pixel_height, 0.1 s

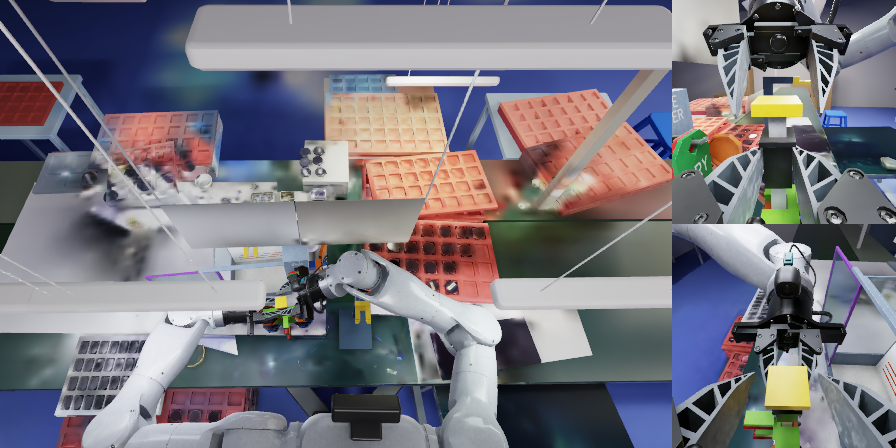R -135 950 300, -81 57 -11, -14 0 99, 50. L -133 996 301, 99 6 13, 13 0 -99, 20. Camera 1284, 1 87 49, 100 -1 0

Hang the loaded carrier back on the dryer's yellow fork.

R280303332500500500458 L283307288500500500480
